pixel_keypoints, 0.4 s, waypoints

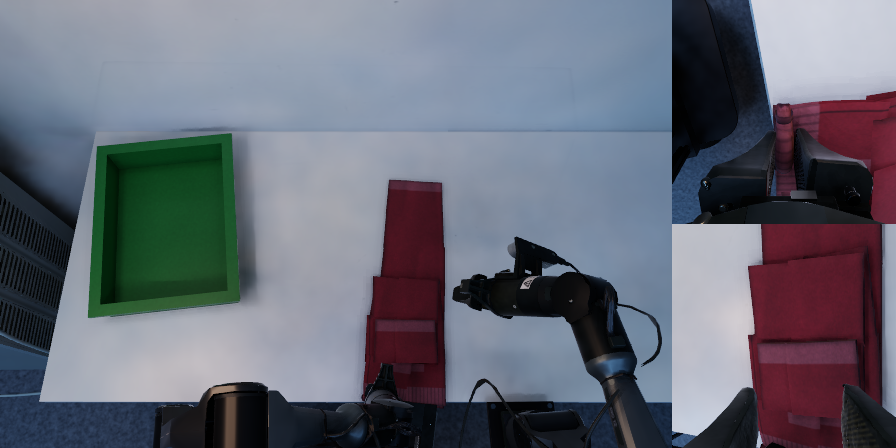R 221 119 888, -46 13 88, 86 29 41, 34. L 78 326 992, -2 17 99, 15 -97 17, 12. Camera 1063, 0 -36 -93

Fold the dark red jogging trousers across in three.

R654590551600587558620630532 L545792495540746494539761500
